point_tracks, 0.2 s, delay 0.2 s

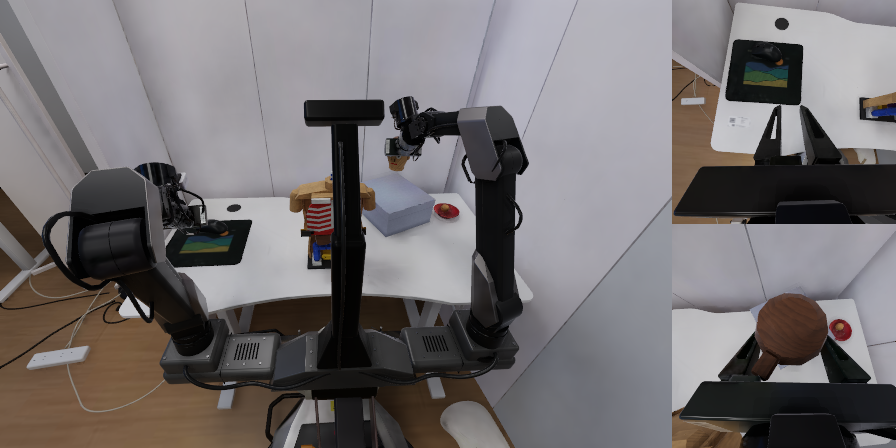R 201 -227 903, 4 -1 100, 100 2 -4, 69. L -369 -10 742, -9 8 99, 99 -11 10, 23. Camera 673, 0 -80 -61
0: (406.8, 142.8, 0.783)
1: (384.9, 153.0, 0.905)
2: (412.9, 153.4, 0.902)
10: (173.8, 215.2, 0.623)
11: (204.3, 219.5, 0.744)
12: (187.3, 221.3, 0.740)

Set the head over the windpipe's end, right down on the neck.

0: (388.1, 129.9, 0.713)
1: (362.4, 143.1, 0.826)
2: (386.6, 141.3, 0.837)
10: (173.5, 218.6, 0.624)
11: (202.1, 221.5, 0.746)
12: (184.3, 223.3, 0.740)
